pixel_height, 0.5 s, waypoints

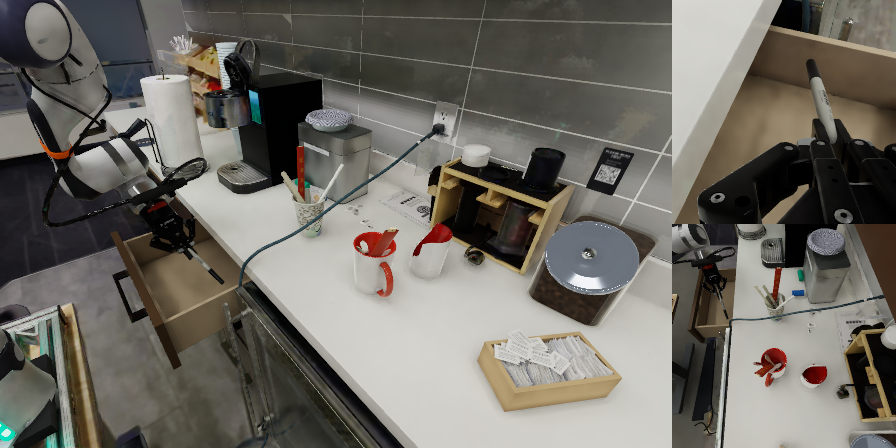R -387 551 688, 64 65 -41, -55 1 -84, 9. Camera 722, 0 55 83, 100 -1 0

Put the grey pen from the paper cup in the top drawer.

R205278069492493490491
